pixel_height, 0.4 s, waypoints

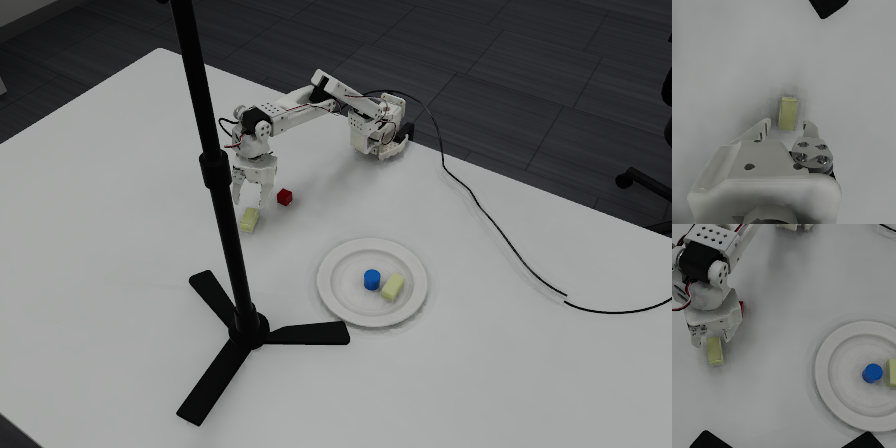R -141 654 662, -9 99 -8, -99 -8 11, 32. Camera 712, 0 73 68, 100 0 0

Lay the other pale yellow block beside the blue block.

R250201047503513495501
